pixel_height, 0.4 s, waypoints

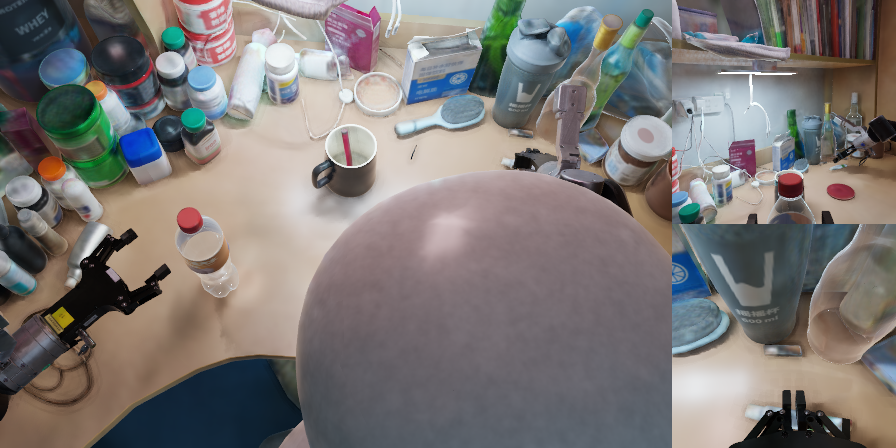R 353 931 564, 7 68 73, 99 1 -10, 4. L -249 722 284, 70 0 71, 71 0 -70, 62. Camera 968, 0 91 42, 100 0 0

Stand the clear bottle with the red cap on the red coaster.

R513127076489444497528 L142257246500500500499
